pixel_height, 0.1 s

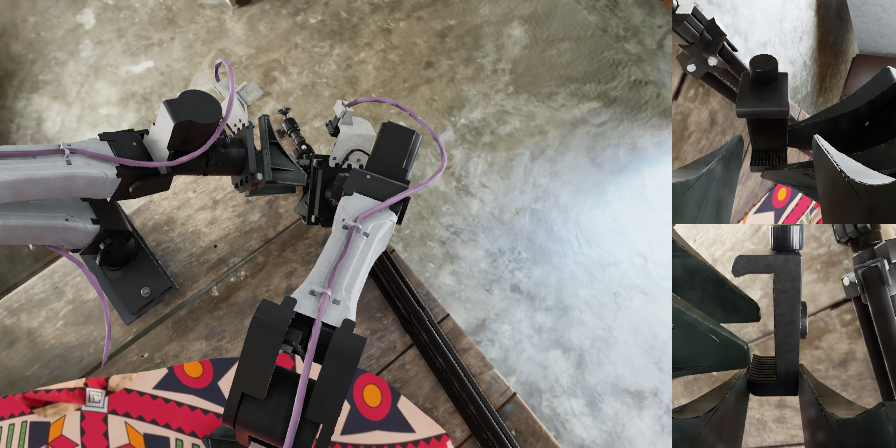R -40 781 291, -51 72 46, 85 50 17, 32. L -62 763 327, 85 48 20, 51 -85 -13, 49. Camera 893, 0 95 32, 100 0 0

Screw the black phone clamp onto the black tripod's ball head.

R310206112500500500468 L297185117499499502501
